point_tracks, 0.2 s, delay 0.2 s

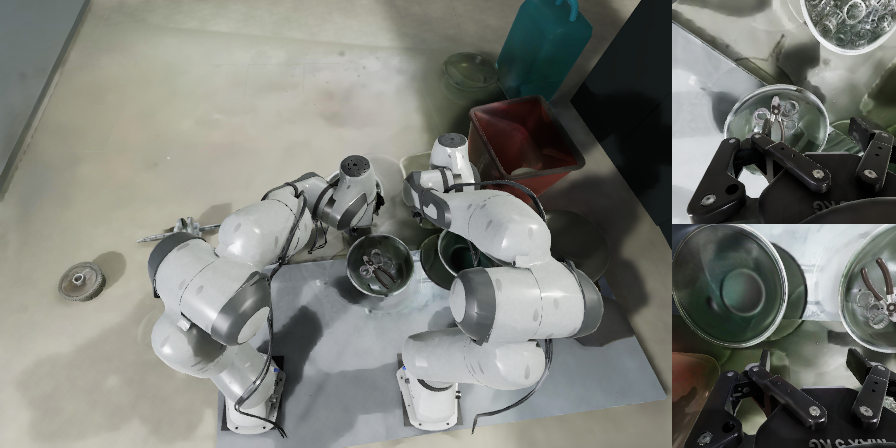R 313 -16 1172, 9 56 83, -99 17 -1, 88. L 94 -1 1157, 15 39 91, 72 -67 18, 88. Camera 1217, 0 -50 -87
0: (439.1, 195.8, 1.073)
1: (450.1, 216.1, 1.173)
2: (417.2, 221.8, 1.171)
10: (362.7, 207.4, 1.048)
11: (377.6, 212.5, 1.166)
12: (353.7, 235.4, 1.147)

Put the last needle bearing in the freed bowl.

0: (439.1, 195.8, 1.073)
1: (450.1, 216.1, 1.172)
2: (417.2, 221.8, 1.171)
10: (360.1, 203.6, 1.041)
11: (375.3, 209.2, 1.160)
12: (351.1, 232.0, 1.141)
